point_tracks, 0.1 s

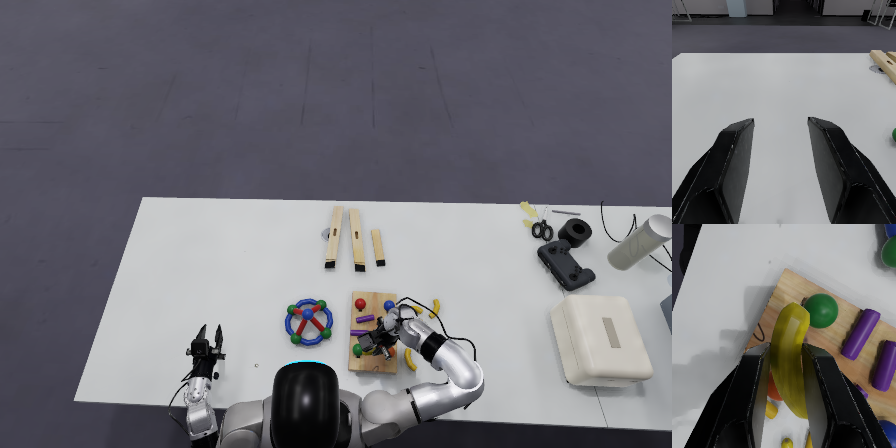R 97 328 1059, -31 64 71, -38 -76 52, 17. L -327 275 1068, -1 -74 67, 100 -1 0, 33. Camera 1184, 0 -54 -84
0: (392.0, 328.8, 0.974)
1: (376.3, 356.3, 1.049)
2: (370.2, 343.1, 1.069)
10: (202.0, 373.4, 0.987)
11: (221.9, 328.3, 1.068)
12: (201.8, 328.5, 1.068)

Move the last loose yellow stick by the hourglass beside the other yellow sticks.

0: (408.2, 328.5, 0.980)
1: (389.7, 353.0, 1.059)
2: (386.5, 345.9, 1.069)
10: (202.0, 373.5, 0.987)
11: (221.9, 328.4, 1.068)
12: (201.6, 328.6, 1.068)
